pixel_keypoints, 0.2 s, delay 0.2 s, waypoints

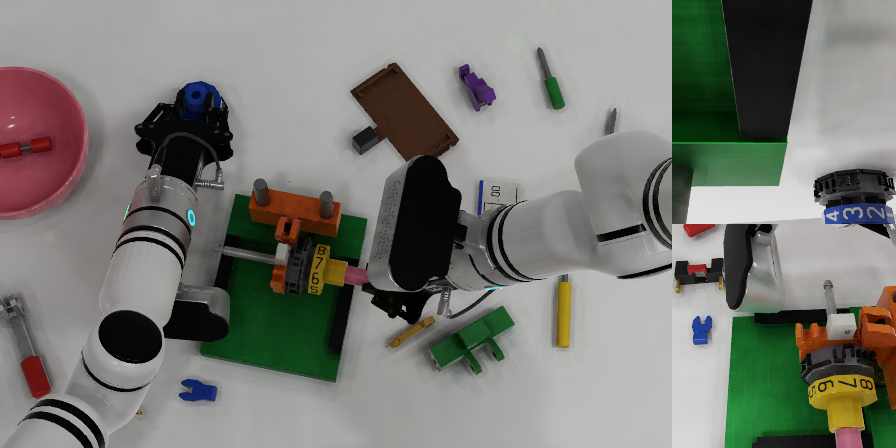R 37 48 996, -48 17 86, 20 -93 29, 14. L -135 -114 1072, 8 -67 74, -100 -9 3, 22. Camera 1035, 0 -30 -95

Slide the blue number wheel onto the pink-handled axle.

R617552500540596502544564498 L309444437336320444357324442
